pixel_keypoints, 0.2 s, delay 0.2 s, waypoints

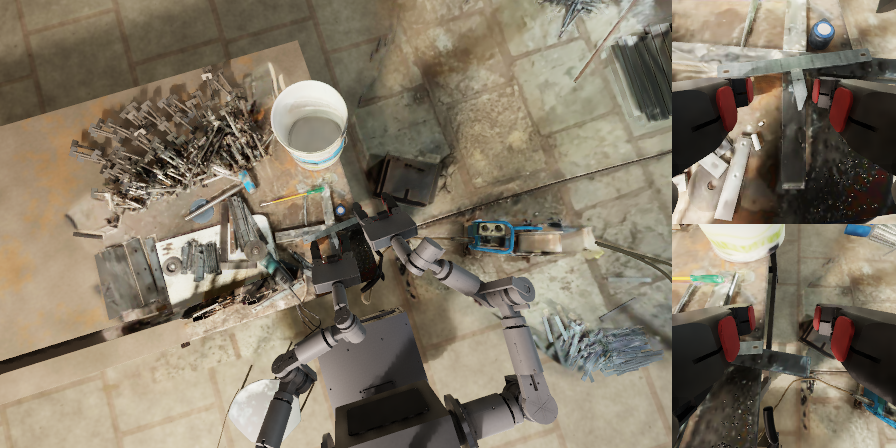R 149 -92 1366, -21 -51 84, 94 -33 4, 106. L -28 81 1411, -11 -50 86, 98 -18 2, 106. Camera 1420, 0 -9 -100

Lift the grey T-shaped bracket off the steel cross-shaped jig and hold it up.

R544488500521475500548461500 L497549500508521500480529501
